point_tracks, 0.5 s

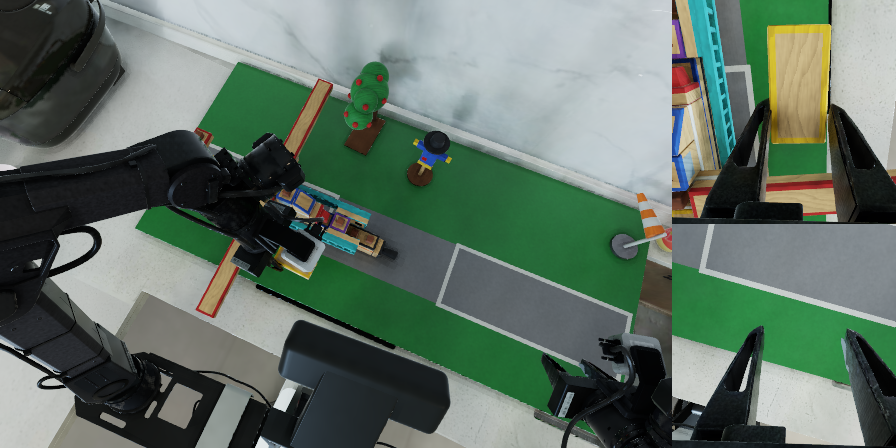R 328 199 502, 8 -25 96, 99 14 -4, 49. L -81 50 564, 30 45 84, -47 84 -28, 31. Camera 740, 0 -29 -96
0: (630.8, 436.0, 0.386)
1: (544.5, 361.6, 0.503)
2: (594.3, 369.4, 0.500)
10: (245.8, 220.6, 0.464)
11: (276.7, 269.6, 0.557)
12: (293.0, 241.8, 0.571)

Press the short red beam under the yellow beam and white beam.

0: (630.6, 435.9, 0.386)
1: (544.4, 361.6, 0.503)
2: (594.4, 369.4, 0.500)
10: (211.6, 167.9, 0.460)
11: (255.4, 215.8, 0.559)
12: (261.7, 205.0, 0.564)
